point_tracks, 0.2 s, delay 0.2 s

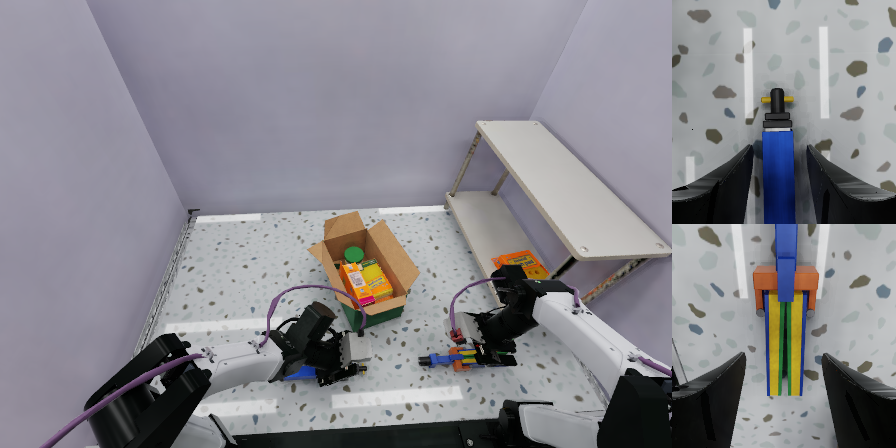R 351 302 734, -32 67 67, -7 -72 69, 62. L 23 352 745, 73 43 53, 7 72 -69, 46. Camera 812, 0 -69 -73
0: (518.1, 327.8, 0.654)
1: (489.2, 367.7, 0.706)
2: (475.6, 333.3, 0.763)
10: (307.0, 358.7, 0.682)
11: (346.6, 383.1, 0.723)
12: (344.2, 354.8, 0.768)

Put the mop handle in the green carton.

0: (518.1, 327.8, 0.654)
1: (489.3, 367.8, 0.706)
2: (475.5, 333.2, 0.763)
10: (307.7, 358.5, 0.681)
11: (347.5, 382.6, 0.723)
12: (344.9, 354.3, 0.768)
